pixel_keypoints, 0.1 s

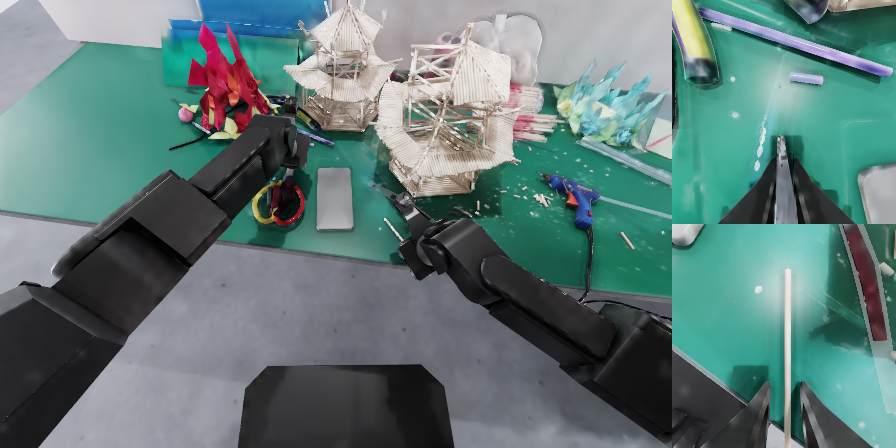R 151 53 587, -12 13 98, 85 -50 17, 23. L -100 -149 698, 8 7 99, 98 17 -10, 12. Base. Camera 550, 0 -50 -87

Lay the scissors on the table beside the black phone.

R605537502569549502584535501 L444381502462407502454405501
